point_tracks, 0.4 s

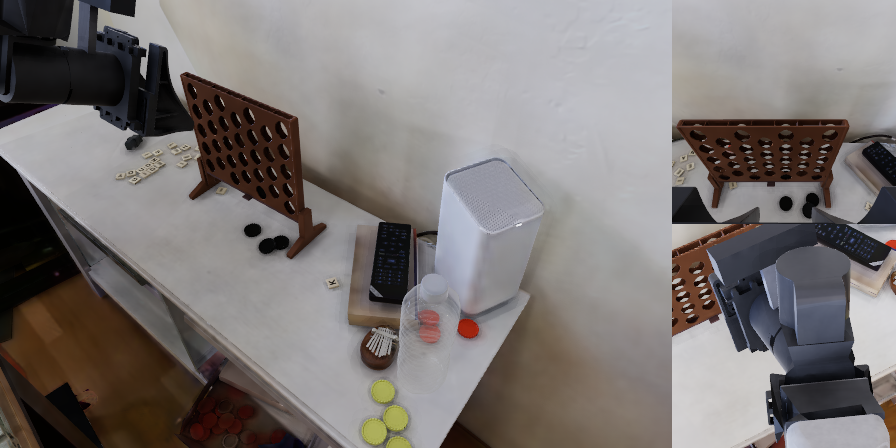R -212 -136 577, 55 -18 81, 79 42 -44, 45. Camera 573, -1 -72 -69
0: (79.8, 118.4, 0.479)
1: (158.6, 112.1, 0.591)
2: (189.9, 127.8, 0.562)

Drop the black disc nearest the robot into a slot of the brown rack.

done
